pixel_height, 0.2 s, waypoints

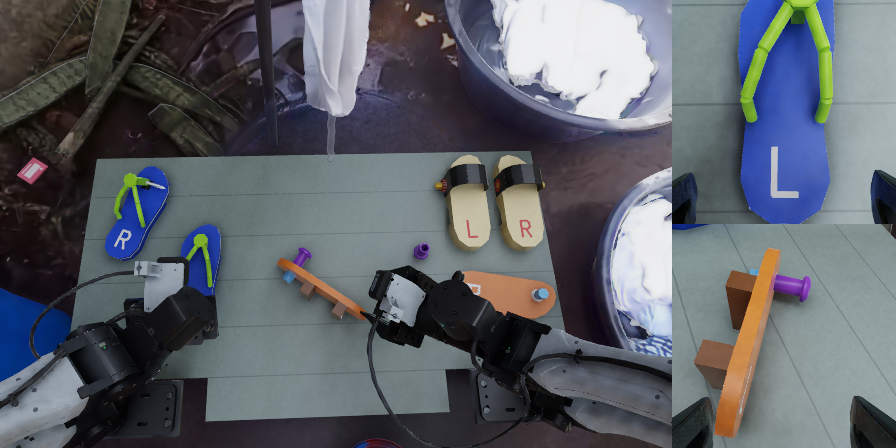R 82 698 107, -70 60 38, 38 -14 91, 67. L -236 728 97, -2 87 49, 100 0 4, 88. Camera 883, 2 95 31, 100 -2 0

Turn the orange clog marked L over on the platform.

R371303200488522505501 L185303155500500500501
